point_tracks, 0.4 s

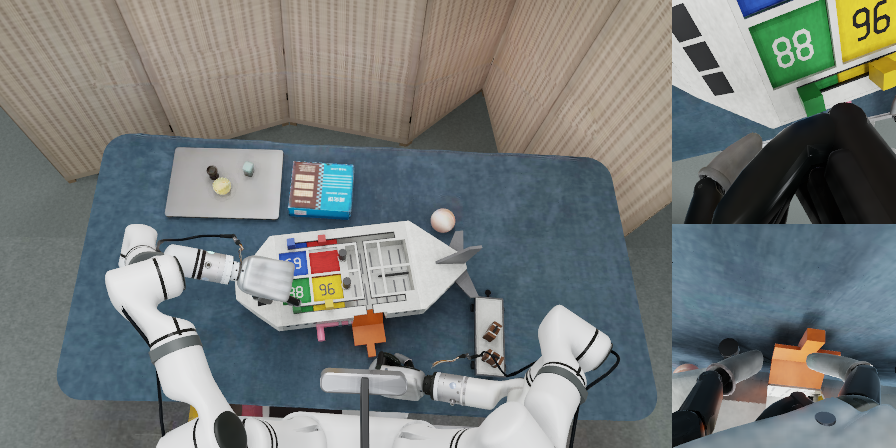R 119 312 1258, -11 -30 95, -97 26 -3, 36, tips 2 96 125, -7 128 147, -14 80 85, -30 80 74, -46 82 67. L -121 165 1167, 12 64 76, 97 9 -23, 34, tips 9 94 125, 27 125 145, 22 86 74, 40 82 70, 57 84 61. Camera 1337, 1 -40 -92
0: (399.1, 390.4, 1.144)
1: (399.4, 356.5, 1.258)
2: (376.0, 363.0, 1.257)
3: (0.002, 0.096, 0.125)
4: (-0.007, 0.128, 0.147)
5: (-0.014, 0.080, 0.085)
6: (-0.030, 0.080, 0.074)
7: (-0.046, 0.082, 0.067)
10: (266.9, 268.7, 1.076)
11: (291.1, 302.9, 1.161)
12: (267.1, 299.7, 1.173)
13: (0.009, 0.094, 0.125)
14: (0.027, 0.125, 0.145)
15: (0.022, 0.086, 0.074)
16: (0.040, 0.082, 0.070)
17: (0.057, 0.084, 0.061)

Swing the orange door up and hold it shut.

0: (391.2, 394.9, 1.187)
1: (392.7, 358.5, 1.299)
2: (368.2, 365.2, 1.297)
3: (0.003, 0.096, 0.124)
10: (265.1, 269.4, 1.076)
11: (290.6, 303.7, 1.160)
12: (263.9, 300.3, 1.174)
13: (0.008, 0.095, 0.124)
14: (0.027, 0.124, 0.145)
17: (0.057, 0.084, 0.062)
